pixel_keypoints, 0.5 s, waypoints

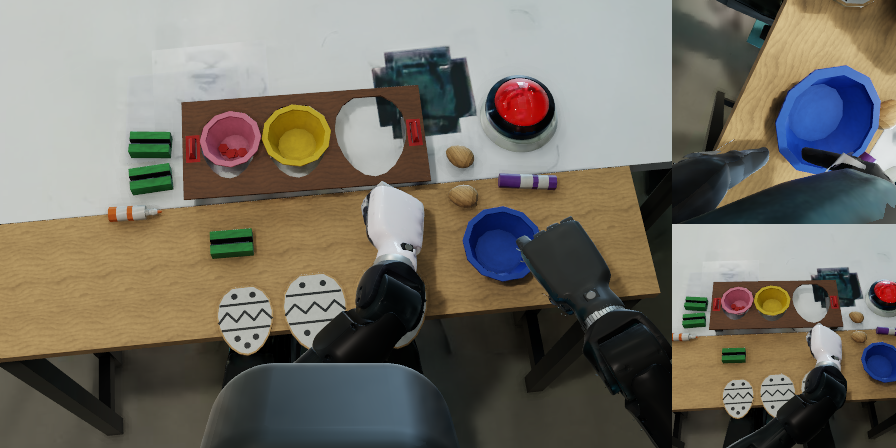R 266 57 1200, -16 14 98, -54 -84 3, 24, tips -30 105 170, -35 149 183, -33 98 111, -53 109 113, -68 107 107. L 74 11 1285, -38 32 87, 24 -87 43, 17, tips -26 131 117, -19 179 120, -5 129 78, 15 132 75, 29 136 74. Camera 1215, 0 -37 -93

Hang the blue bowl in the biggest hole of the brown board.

R723560530698594527679550527t500500500i500499500 L593461488558479492549531485t500497501i499509500
